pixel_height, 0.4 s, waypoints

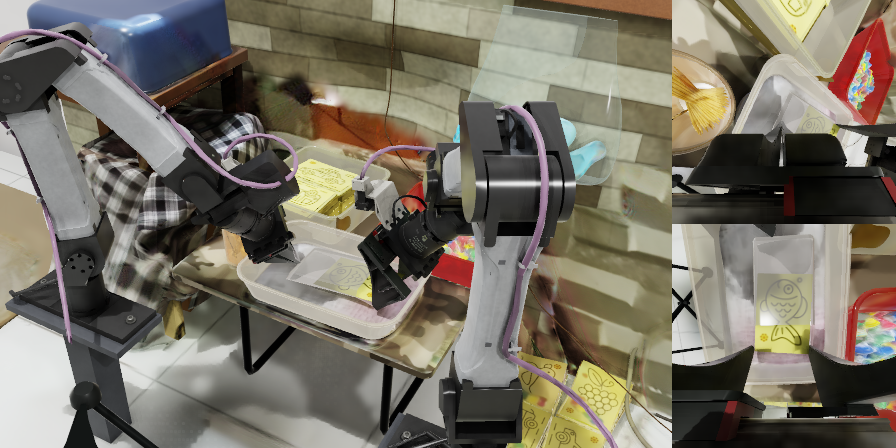R 91 684 866, -58 76 30, 49 3 87, 86. L -60 681 938, 41 67 62, 85 -52 0, 0. Camera 721, 1 55 83, 100 -1 0

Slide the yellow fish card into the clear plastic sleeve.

R391256083505499501501 L294256040499501499500
